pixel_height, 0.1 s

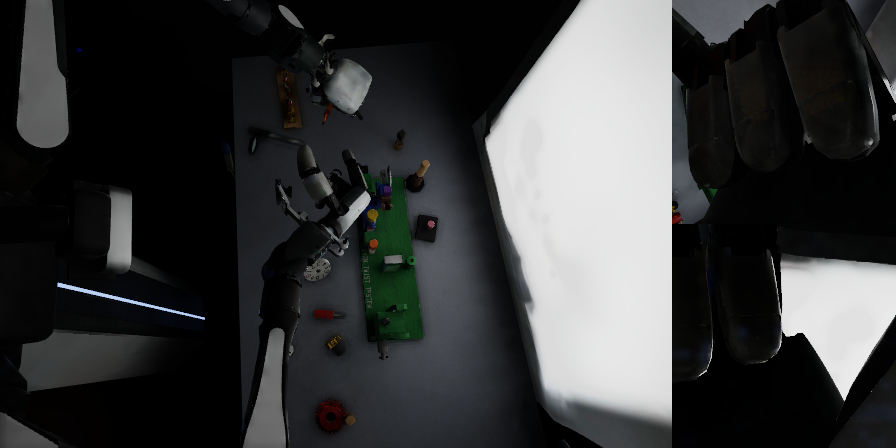R -17 653 333, 1 -39 92, -68 -68 -28, 88, tips 28 131 70, 32 14 79, 22 72 5, 35 72 -11, 50 70 -24. L -11 782 529, -34 91 -23, 92 27 -29, 10, tips 38 -89 69, 36 -52 70, 19 -71 12, 34 -70 -2, 41 -78 -26. Camera 866, 0 96 29, 100 0 0

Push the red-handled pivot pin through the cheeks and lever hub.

R314149154484514522505t500499500i500500500 L350098122474490482490t500500500
